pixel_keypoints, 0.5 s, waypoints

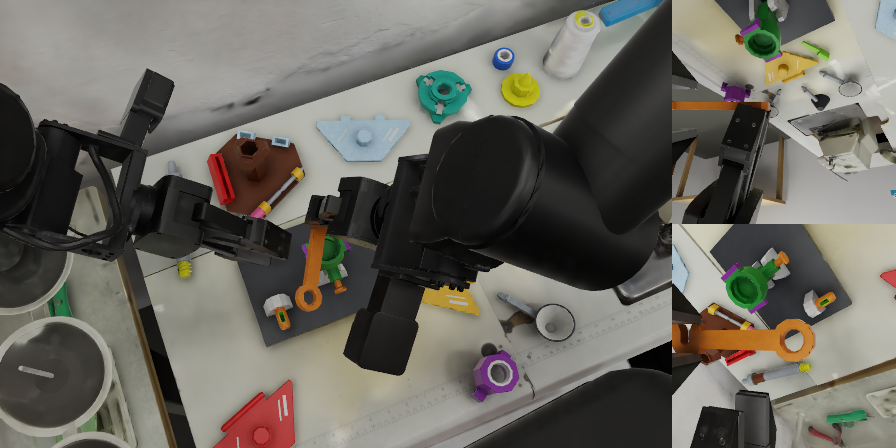R -8 -8 629, -48 -3 88, -84 -28 -47, 23. L -68 23 597, 84 28 47, 53 -22 -82, 31. Camera 799, 0 -35 -94

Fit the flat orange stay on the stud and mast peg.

R556492500500494492484485509 L364506545484548545462560537
